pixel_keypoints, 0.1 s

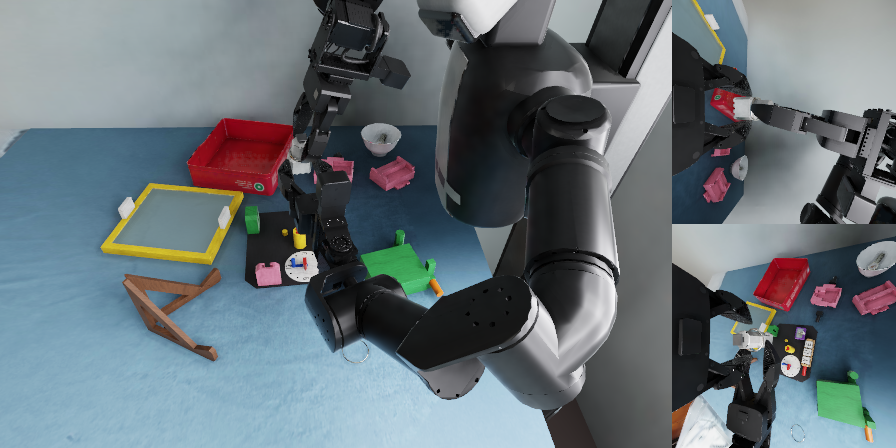R -68 -145 804, -38 59 71, 26 81 -53, 61. L -69 -121 820, -28 -74 62, 95 -13 27, 46. Camera 724, 0 -73 -68

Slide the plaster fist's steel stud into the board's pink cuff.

R489293470461349476471396470 L480473500470408493460408508
